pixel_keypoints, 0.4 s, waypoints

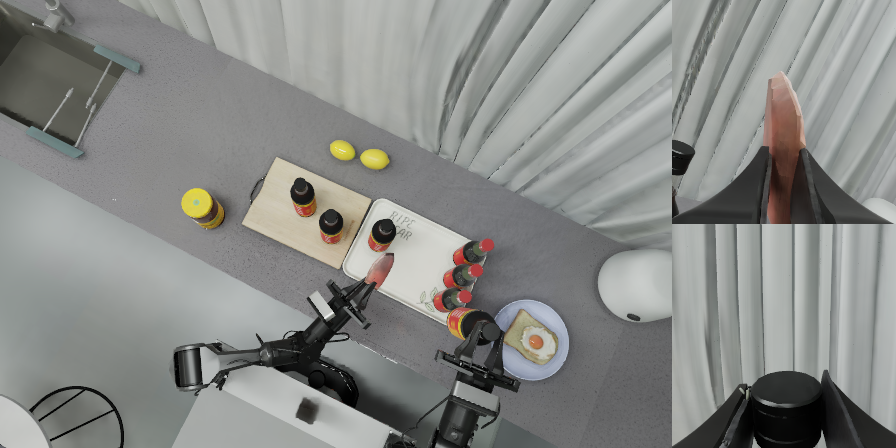R 266 189 835, 35 -94 4, 94 35 -8, 30. L 77 135 1106, 68 -73 -9, 58 61 -54, 10. Camera 1418, 0 -21 -98

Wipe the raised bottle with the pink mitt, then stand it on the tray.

R629760500646658499658665502 L521659503561613503555604495
